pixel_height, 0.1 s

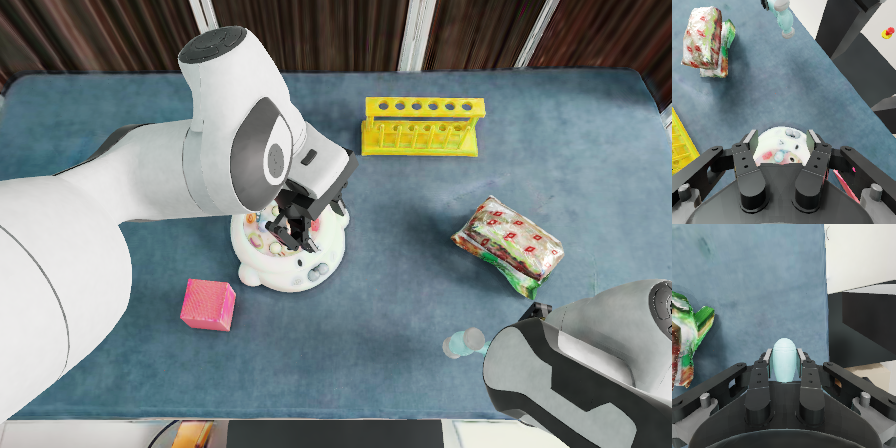R 270 775 124, -14 99 5, -19 2 -98, 29. L -21 663 292, 29 94 -16, -58 4 -81, 61. Camera 862, 0 91 41, 100 1 0

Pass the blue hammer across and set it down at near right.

R516362059497499495471 L308216191503509502501
